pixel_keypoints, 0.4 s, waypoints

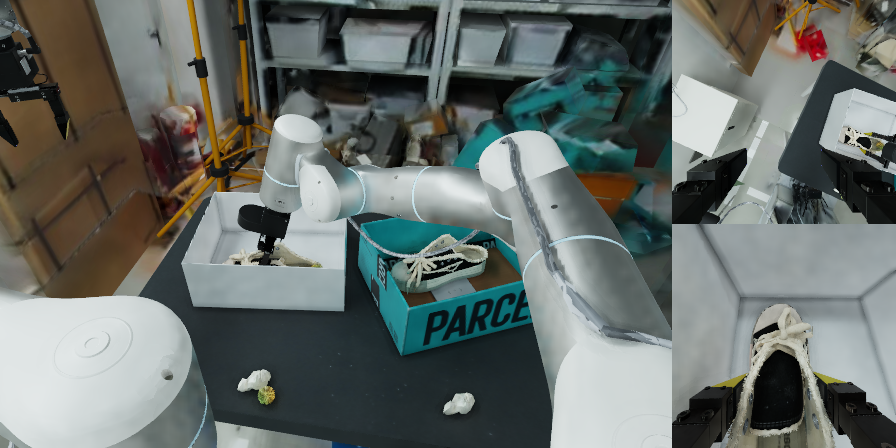R -172 89 1090, -28 74 61, 5 -62 78, 66. L -579 -169 858, 3 78 63, 96 -20 20, 84. Camera 830, 0 -78 -63

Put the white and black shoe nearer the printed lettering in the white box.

R440507506428583499435539511 L176281500
